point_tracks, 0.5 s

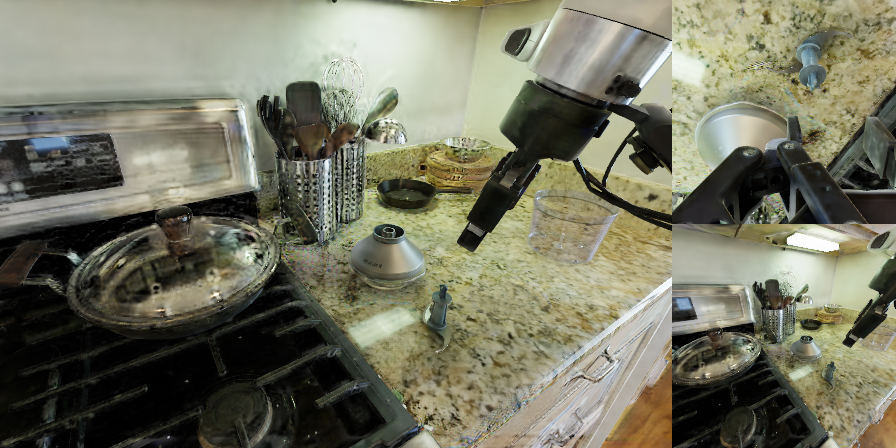R 165 9 388, -24 76 60, -60 37 -71, 44. Camera 355, 0 -89 -46
0: (538.3, 138.5, 0.316)
1: (483.8, 221.8, 0.411)
2: (467.7, 243.2, 0.365)

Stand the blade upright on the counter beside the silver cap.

done
